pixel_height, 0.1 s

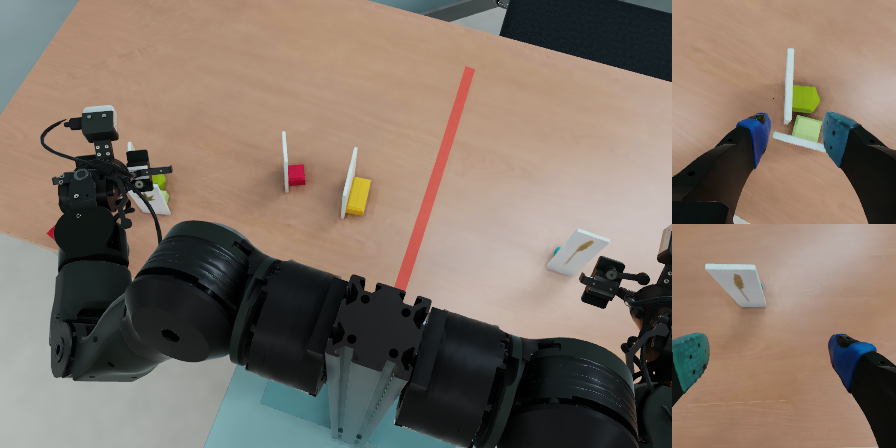R 390 749 248, 23 77 60, 93 0 -35, 74. L -332 834 467, -11 77 63, 99 4 14, 32. Camera 970, 0 92 40, 100 0 0

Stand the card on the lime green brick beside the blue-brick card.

R636281221500500500501 L121166136501500500501
